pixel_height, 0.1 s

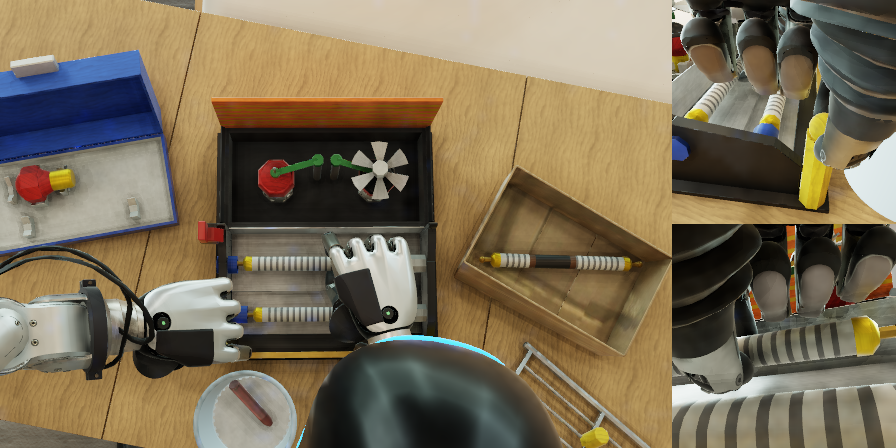R 21 817 89, -40 85 35, 3 40 -92, 13, tips -9 -92 134, -11 -117 135, 0 -89 87, 13 -92 84, 29 -94 79. L -87 793 1, 11 98 -19, 98 -8 17, 15, tips -6 90 140, -8 116 143, 3 86 87, 16 91 87, 32 92 84. Camera 879, 3 99 16, 100 -3 0

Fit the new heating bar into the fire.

R331265063500498502487t500500500m500500500 L219351087500499498485i500500500
